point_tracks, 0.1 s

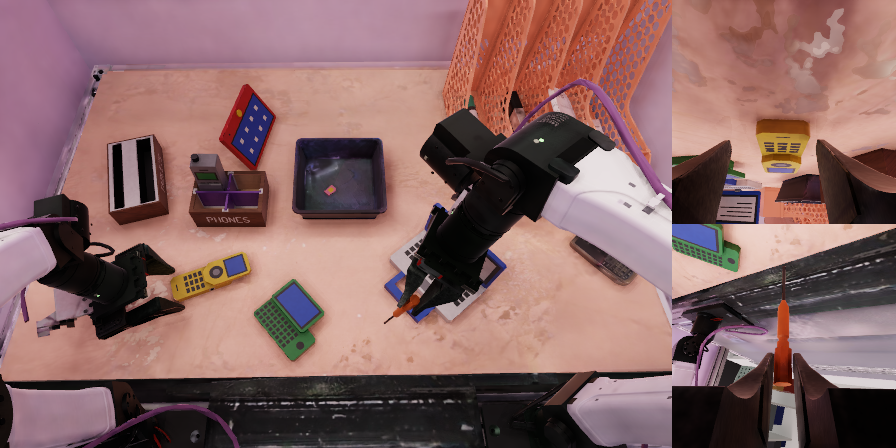R 99 96 536, -32 59 74, 83 55 -7, 13. L -282 113 704, 25 41 88, -38 -79 48, 69. Camera 701, 0 -48 -88
0: (464.7, 247.1, 0.448)
1: (402.3, 291.5, 0.538)
2: (424.2, 306.0, 0.535)
10: (117.8, 268.4, 0.599)
11: (163.4, 268.6, 0.725)
12: (173.5, 314.8, 0.683)

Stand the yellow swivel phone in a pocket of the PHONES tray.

0: (464.6, 247.2, 0.448)
1: (406.7, 294.5, 0.537)
2: (420.0, 303.2, 0.536)
10: (121.3, 267.0, 0.606)
11: (165.4, 264.6, 0.733)
12: (175.8, 311.0, 0.694)
